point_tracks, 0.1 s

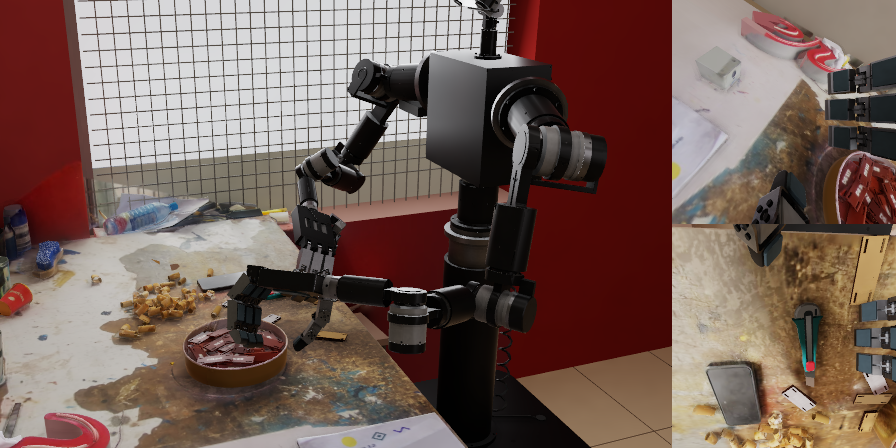R -74 136 2098, -41 71 57, 45 -39 81, 114, tips -113 -41 144, -160 -171 125, -135 -194 130, -108 -212 122. L -109 231 1518, -12 99 -4, -97 -13 -19, 58, tips -112 60 135, -120 128 137, -94 145 136, -70 163 128. Camera 887, 0 -94 -34
0: (326.5, 243.7, 2.030)
1: (296.1, 286.3, 2.044)
2: (319.9, 264.3, 2.152)
3: (-0.113, -0.041, 0.144)
4: (-0.160, -0.171, 0.125)
5: (-0.135, -0.194, 0.130)
6: (-0.108, -0.212, 0.122)
10: (287.6, 281.5, 1.523)
11: (259.8, 341.2, 1.510)
12: (299.7, 345.3, 1.525)
13: (-0.112, 0.060, 0.135)
14: (-0.120, 0.128, 0.137)
15: (-0.094, 0.145, 0.136)
16: (-0.070, 0.163, 0.128)

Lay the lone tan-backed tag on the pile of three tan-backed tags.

0: (327.7, 243.4, 2.031)
1: (297.7, 286.3, 2.045)
2: (321.2, 264.0, 2.153)
4: (-0.160, -0.170, 0.125)
6: (-0.107, -0.211, 0.122)
10: (287.5, 281.4, 1.523)
11: (259.9, 341.1, 1.510)
12: (299.3, 345.2, 1.525)
13: (-0.112, 0.061, 0.134)
